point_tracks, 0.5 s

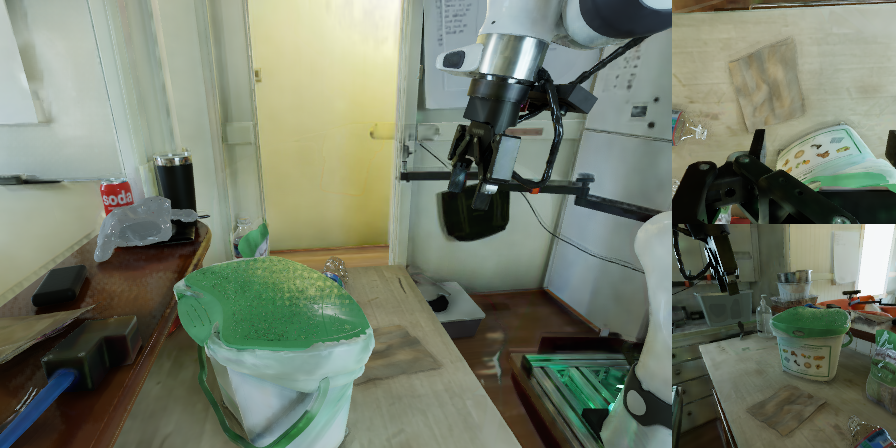R 194 -36 537, -16 93 34, 7 35 -93, 88. Camera 485, -1 -94 -35
0: (489.6, 118.5, 0.497)
1: (451.5, 190.6, 0.588)
2: (480.8, 211.6, 0.487)

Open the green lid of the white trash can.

0: (452.7, 152.0, 0.543)
1: (417.6, 221.6, 0.589)
2: (433.7, 230.2, 0.539)
